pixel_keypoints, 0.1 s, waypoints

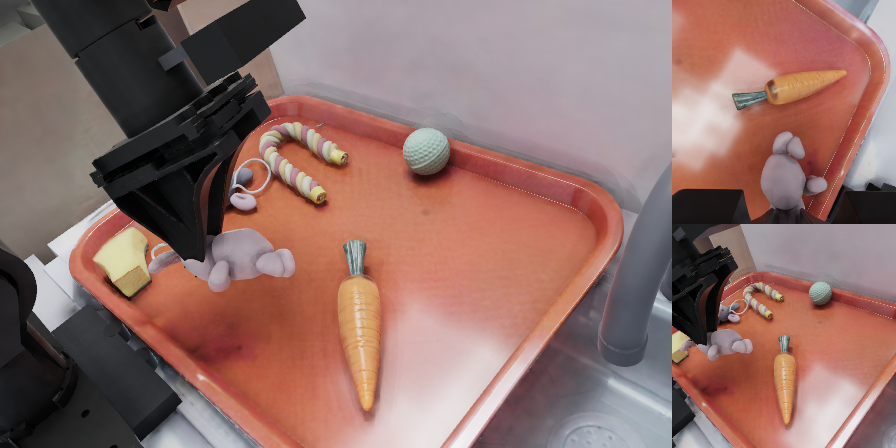R -100 14 442, 49 80 35, -31 53 -79, 18. Camera 347, -24 -72 -66

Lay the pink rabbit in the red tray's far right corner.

R284260413412453444414473461
